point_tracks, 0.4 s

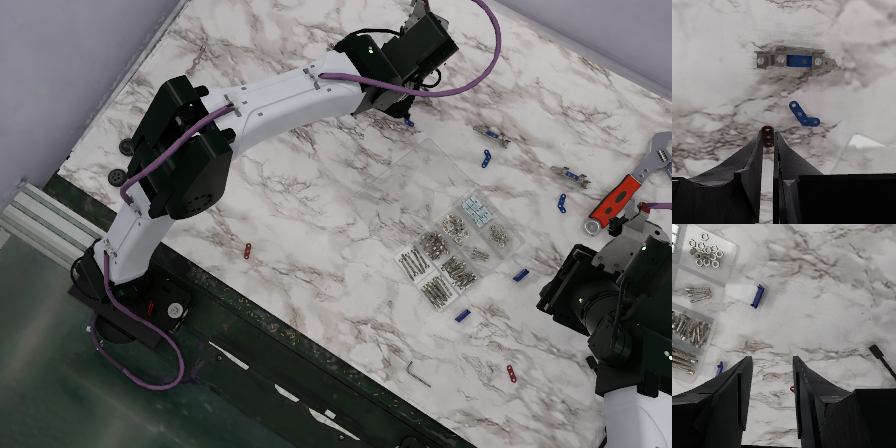R 321 100 636, 20 -24 95, 90 43 -8, 30. L 103 -217 774, 28 -31 91, 88 47 -11, 8. Camera 770, -1 -19 -98
0: (586.5, 333.1, 0.522)
1: (542.1, 285.8, 0.638)
2: (574.7, 301.0, 0.634)
10: (382.1, 105.0, 0.665)
11: (401.7, 104.0, 0.773)
12: (387.4, 96.9, 0.776)

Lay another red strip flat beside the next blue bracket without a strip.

0: (586.5, 333.0, 0.522)
1: (542.2, 285.8, 0.638)
2: (574.6, 300.9, 0.634)
10: (382.9, 111.0, 0.687)
11: (400.2, 107.2, 0.794)
12: (390.4, 102.0, 0.796)
